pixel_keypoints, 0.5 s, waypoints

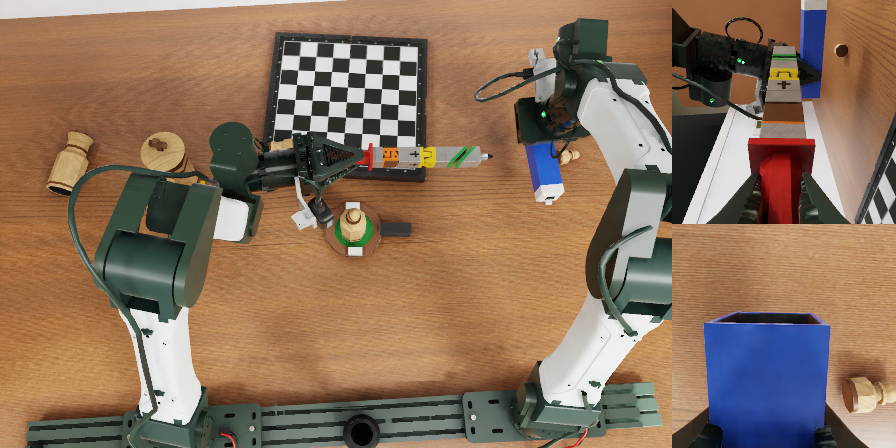R 323 -153 911, 3 5 100, 100 -8 -3, 34. L 28 -99 838, 99 -15 6, -2 27 96, 20. Camera 895, -1 -33 -94

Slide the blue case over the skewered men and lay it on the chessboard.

R740336458693365461703356465 L440419500518405489520398512
